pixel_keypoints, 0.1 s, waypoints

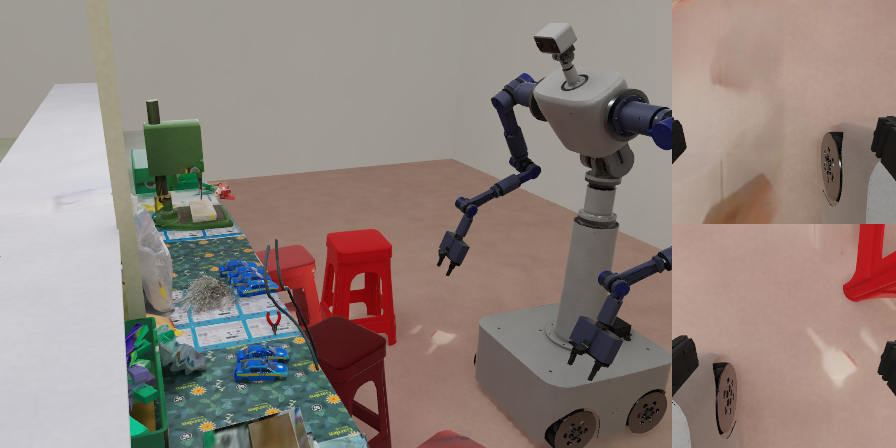R 472 194 2588, -36 89 29, -28 -40 87, 82. L 770 455 1859, -33 92 23, -34 -34 88, 82. Base. Camera 857, 0 -94 -34

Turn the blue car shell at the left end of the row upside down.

R611529493601571496593553496 L759666500732702500755729500 B500500500
